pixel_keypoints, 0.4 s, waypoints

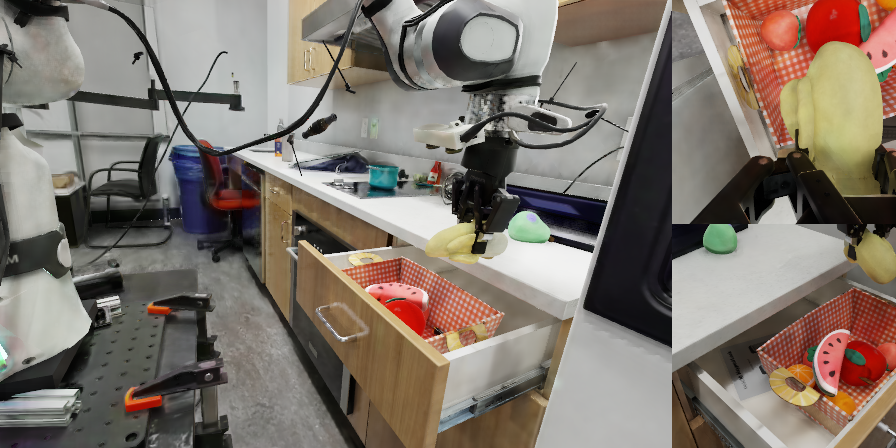R 215 28 524, -7 95 32, -15 -32 93, 43. Camera 213, 6 -96 -28

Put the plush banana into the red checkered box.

R629466511623579540612571465
